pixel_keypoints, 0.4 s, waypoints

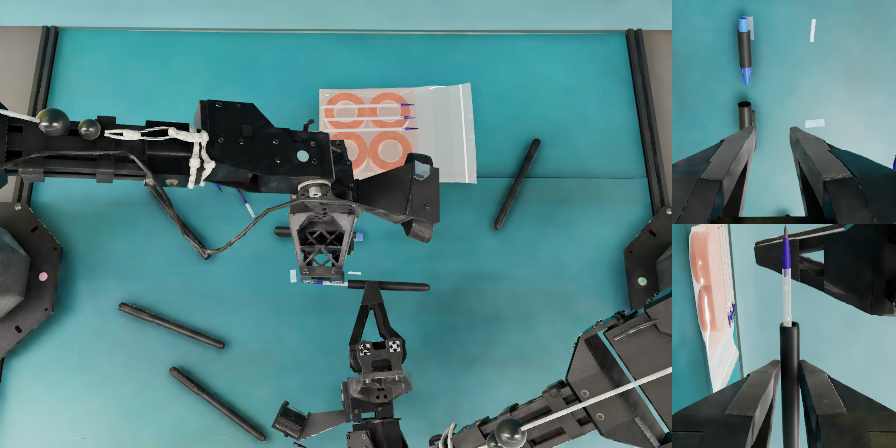R 38 79 706, -10 -95 29, -1 -29 -96, 9. L -8 8 738, 7 30 95, -3 95 -30, 18. Camera 801, 0 -30 -95

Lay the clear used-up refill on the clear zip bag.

R546766500533606494534601506 L475548426488616436490560439
